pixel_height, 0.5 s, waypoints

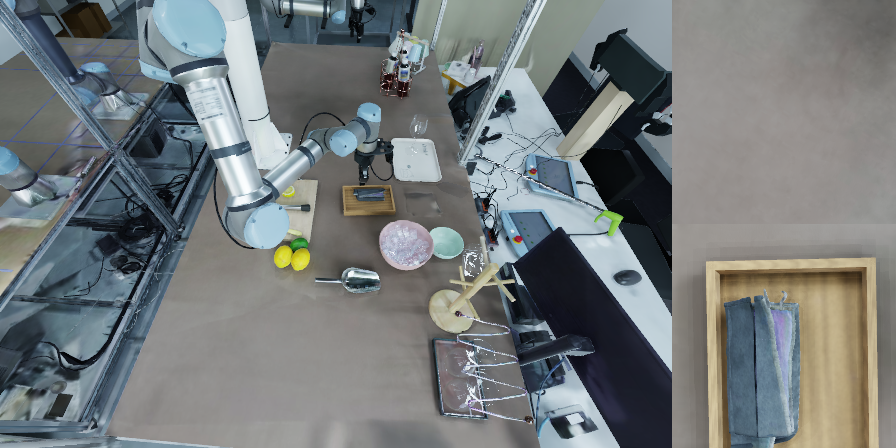R 111 848 813, 1 100 0, 2 0 -100, 25. L 124 805 1969, -2 100 -3, 43 -2 -90, 88. Camera 991, 1 82 58, 100 -1 0

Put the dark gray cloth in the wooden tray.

R356177172500500500501
